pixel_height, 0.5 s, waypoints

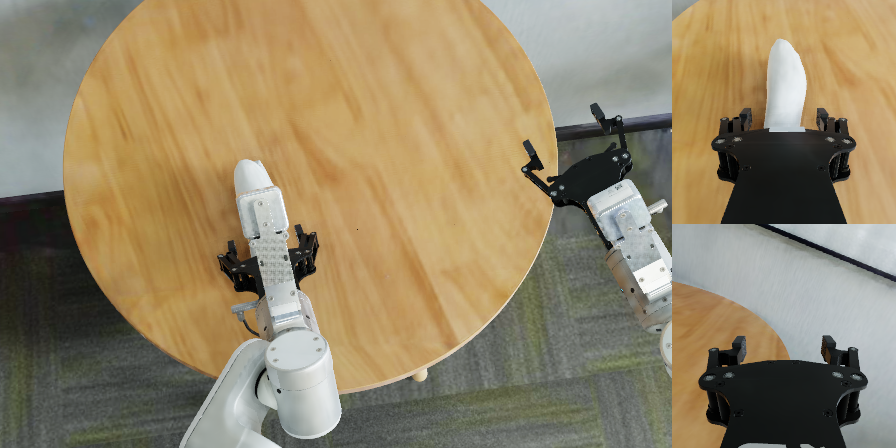R 242 912 429, -36 11 93, 86 -34 38, 70. L -78 1021 346, -19 66 73, 97 0 25, 70. Camera 1056, 0 94 34, 100 0 0

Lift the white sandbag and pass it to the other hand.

L265239025500500501480
